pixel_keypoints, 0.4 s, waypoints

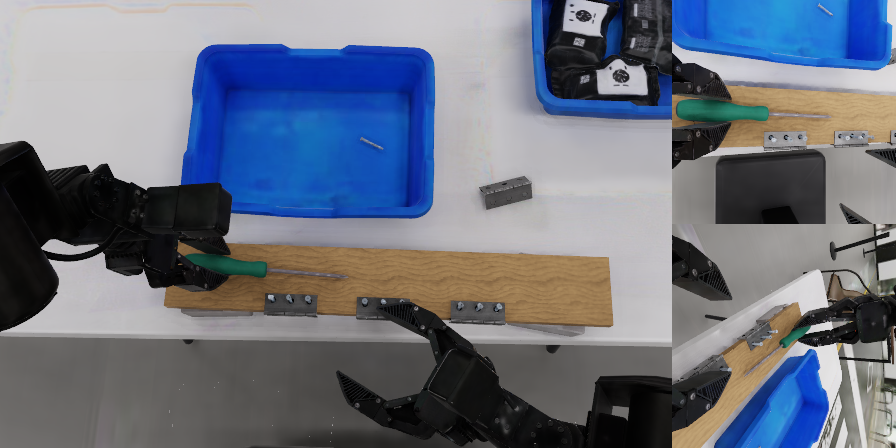R 28 135 749, -70 -29 65, 54 -81 22, 80. L -145 48 796, 39 28 87, -4 96 -29, 26. Camera 854, -5 -30 -95

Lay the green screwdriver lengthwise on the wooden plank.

R610749500502731501547625499 L318520509380578510382540505
